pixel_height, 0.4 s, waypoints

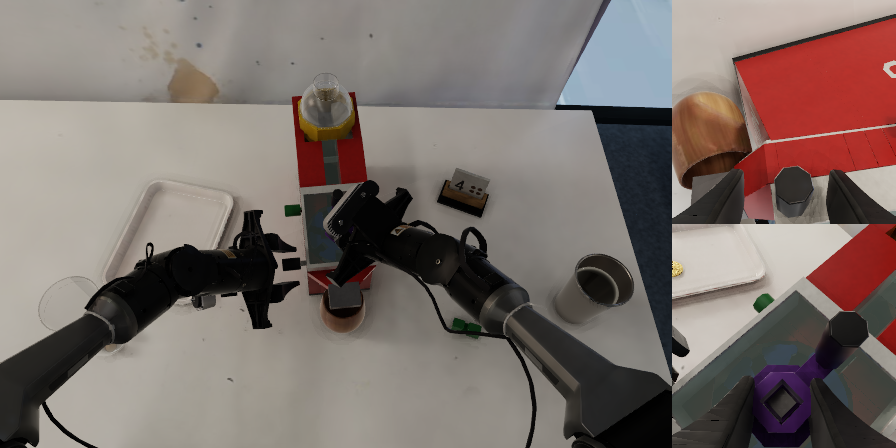R 16 662 383, -55 61 57, 62 -16 77, 28. L -66 706 335, 53 74 40, -10 -42 90, 45. Camera 854, 1 86 50, 100 -1 0

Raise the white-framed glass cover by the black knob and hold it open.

R341226191500500500491 L289265148500500499501
